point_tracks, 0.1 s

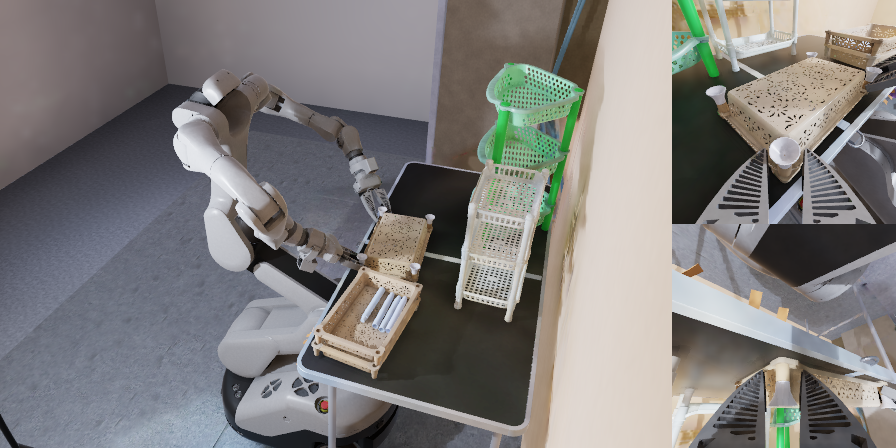R 83 128 1983, 77 34 54, -30 -54 79, 46. L 169 -29 2214, 37 89 -26, -89 26 -38, 45. Camera 1253, 0 -83 -56
0: (333.0, 251.3, 1.919)
1: (364.9, 269.1, 1.957)
2: (358.1, 257.2, 2.009)
10: (369.7, 187.3, 2.246)
11: (374.7, 218.3, 2.202)
12: (390.1, 213.8, 2.227)

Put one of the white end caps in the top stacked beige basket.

0: (333.0, 251.3, 1.919)
1: (364.9, 269.2, 1.957)
2: (358.0, 257.1, 2.010)
10: (369.8, 187.5, 2.247)
11: (374.7, 218.6, 2.204)
12: (390.4, 213.8, 2.229)
